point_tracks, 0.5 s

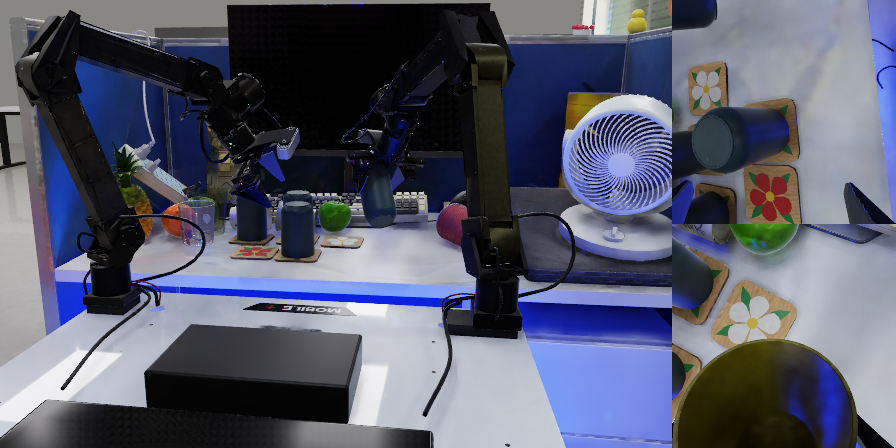R 83 -73 1298, -27 74 61, 93 4 36, 68. L -119 -66 1164, 51 74 44, -21 60 -77, 86. Camera 362, 0 -97 -23
0: (393.8, 142.5, 1.224)
1: (356.2, 188.2, 1.282)
2: (394.1, 190.6, 1.314)
10: (236.2, 138.4, 1.111)
11: (264.5, 205.6, 1.123)
12: (280.9, 174.0, 1.205)

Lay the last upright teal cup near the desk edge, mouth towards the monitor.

0: (382.5, 150.2, 1.198)
1: (356.3, 208.0, 1.226)
2: (392.2, 210.4, 1.240)
10: (248.5, 143.3, 1.089)
11: (265.9, 215.2, 1.108)
12: (292.5, 181.4, 1.181)
